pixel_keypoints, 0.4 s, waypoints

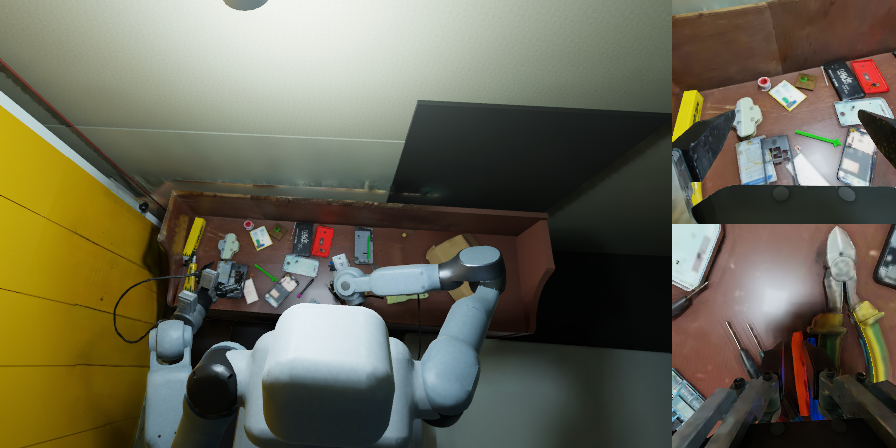R 19 215 1330, -7 16 98, 95 -29 12, 18. L -333 134 1140, 24 -51 82, 95 30 -9, 101. Camera 1331, 0 -36 -93

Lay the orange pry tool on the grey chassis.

R508588500502590501508587499
